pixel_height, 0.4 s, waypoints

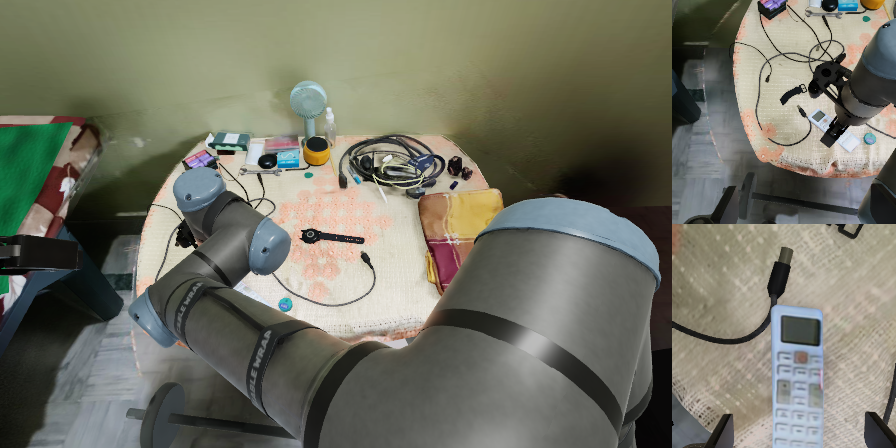R -205 705 379, 0 100 0, 62 0 78, 88. L -324 341 213, 0 88 48, 100 -2 5, 88. Camera 762, 0 79 62, 100 0 0

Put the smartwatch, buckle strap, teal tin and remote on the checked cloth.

R242294015500500499477
